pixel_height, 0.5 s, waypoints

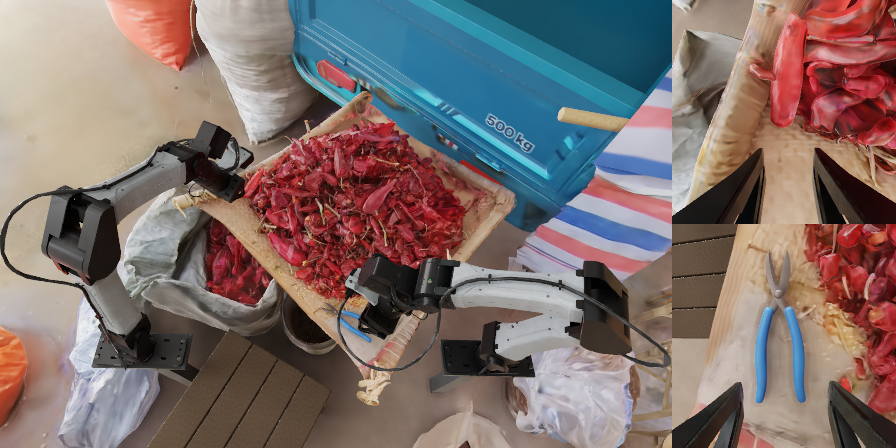R 94 851 254, -38 93 0, 48 20 85, 60. L -239 846 584, 22 92 34, 84 0 -54, 36. Camera 1428, 2 87 50, 100 -3 0

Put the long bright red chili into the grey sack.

R355324529499489502499 L245192534500511501501
